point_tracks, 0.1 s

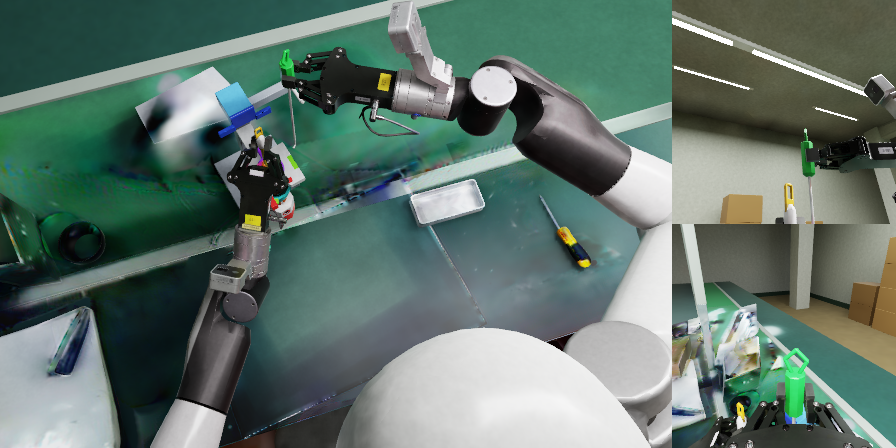R -55 -200 716, -98 -17 6, 18 -93 32, 17. L -109 -117 785, 15 -91 -38, 98 18 -6, 12. Camera 1059, 0 -32 -95
0: (383.4, 88.6, 0.709)
1: (291.8, 86.3, 0.711)
2: (297.5, 62.8, 0.722)
10: (254.2, 219.2, 0.832)
11: (271.9, 146.1, 0.785)
12: (251.0, 142.4, 0.786)

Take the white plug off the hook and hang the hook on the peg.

0: (381.8, 108.1, 0.739)
1: (297.0, 93.4, 0.749)
2: (301.3, 81.6, 0.755)
10: (254.4, 219.2, 0.831)
11: (268.2, 145.5, 0.785)
12: (254.9, 143.1, 0.786)
